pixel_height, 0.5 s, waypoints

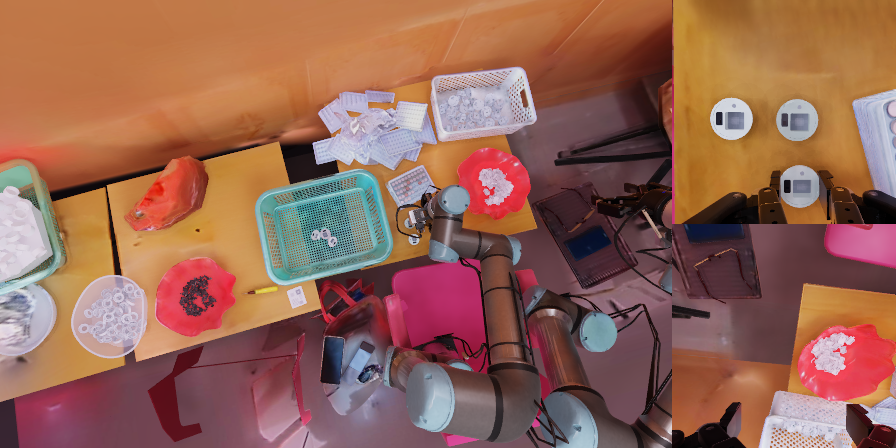R 688 938 227, -16 88 45, -94 0 -34, 87. L 294 1232 213, 0 100 1, -26 -1 97, 35. Camera 1249, 0 99 16, 100 0 0

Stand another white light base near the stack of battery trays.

R608193311500500500501 L427218017500500500515
